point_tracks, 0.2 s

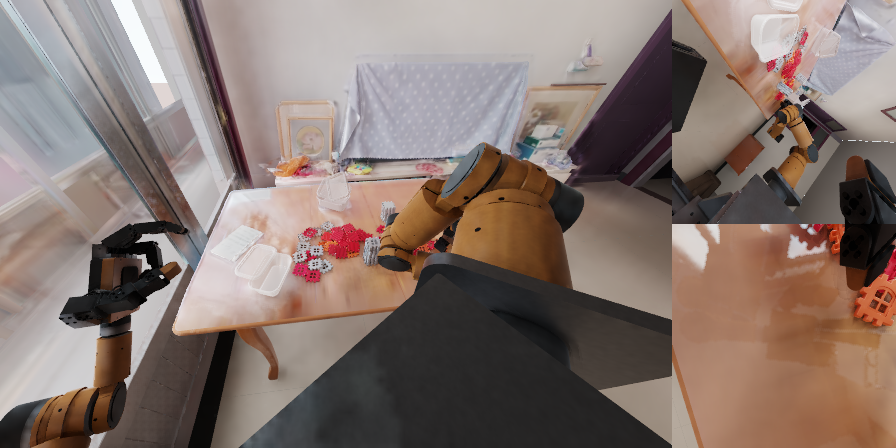R 446 82 885, -15 60 79, -76 44 -47, 68, tips -96 -70 152, -115 -140 155, -92 -159 152, -38 -91 42, -19 -109 35. L -335 61 458, 97 -19 18, -26 -71 65, 69, tips -93 70 152, -117 143 154, -92 160 151, -37 91 42, -18 109 35. Base. Head -38 42. Camera 679, 0 -75 -66
0: (464.0, 226.9, 0.791)
1: (451.6, 239.2, 0.906)
2: (440.2, 249.6, 0.864)
3: (-0.096, -0.070, 0.152)
4: (-0.115, -0.140, 0.155)
5: (-0.092, -0.159, 0.152)
6: (-0.038, -0.091, 0.042)
7: (-0.019, -0.109, 0.035)
10: (111.0, 265.7, 0.437)
11: (181.1, 237.3, 0.487)
12: (171.7, 271.2, 0.429)
13: (-0.093, 0.070, 0.152)
14: (-0.117, 0.143, 0.154)
15: (-0.092, 0.160, 0.151)
16: (-0.037, 0.091, 0.042)
17: (-0.018, 0.109, 0.035)
base: (0.000, 0.000, 0.000)
head: (-0.662, 0.733)

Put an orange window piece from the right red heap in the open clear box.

0: (462.0, 227.9, 0.799)
1: (450.0, 240.0, 0.914)
2: (438.7, 250.4, 0.872)
3: (-0.096, -0.071, 0.152)
5: (-0.092, -0.160, 0.152)
10: (111.1, 265.7, 0.437)
11: (181.1, 237.5, 0.487)
12: (171.8, 271.0, 0.429)
14: (-0.118, 0.143, 0.154)
